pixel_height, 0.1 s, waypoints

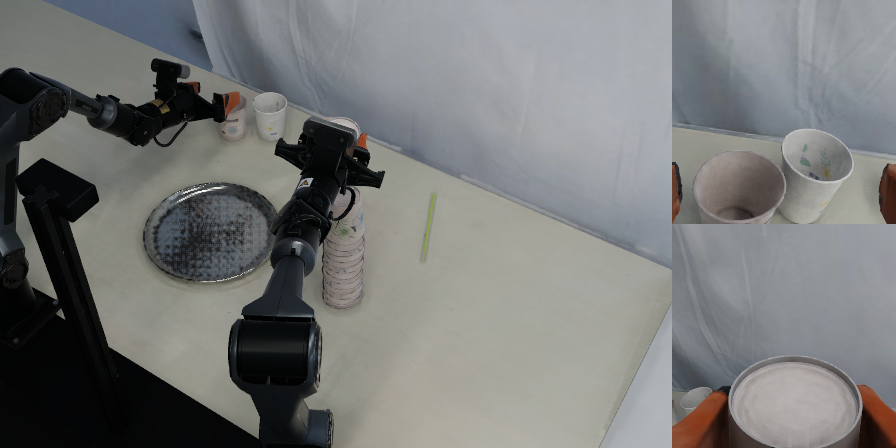R 10 871 1013, 25 12 96, 95 17 -27, 56. L -238 1058 1360, 58 26 77, 82 -18 -55, 96. Camera 1215, 0 72 69, 100 0 0

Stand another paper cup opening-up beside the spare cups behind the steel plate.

R339133342503502509493 L215087186493501491501
